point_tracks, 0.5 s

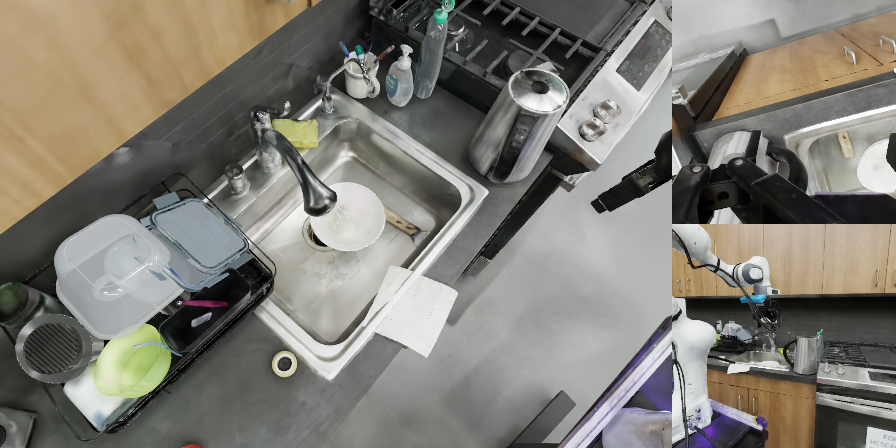R 425 -45 656, -9 33 94, -86 45 -25, 89. Camera 977, 1 -45 -89
0: (684.3, 156.4, 0.543)
1: (641.8, 179.0, 0.669)
2: (591.4, 210.6, 0.642)

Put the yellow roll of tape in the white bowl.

0: (620.6, 184.1, 0.555)
1: (593.8, 206.1, 0.679)
2: (537.4, 230.8, 0.655)
